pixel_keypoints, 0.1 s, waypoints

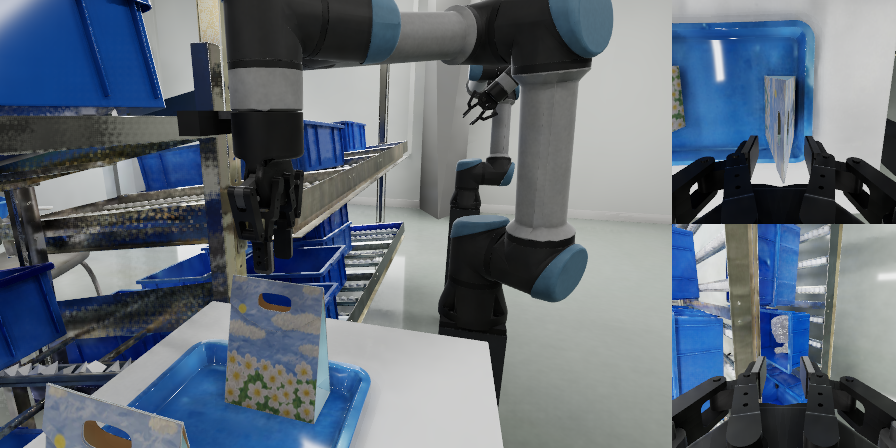R 532 -422 1596, -66 65 38, 69 72 -2, 32. L -71 31 462, 0 96 27, 30 -25 92, 42. Camera 346, 0 -96 -26

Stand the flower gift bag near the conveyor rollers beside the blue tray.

R657307500629337500636348500 L433416520449557510428582528
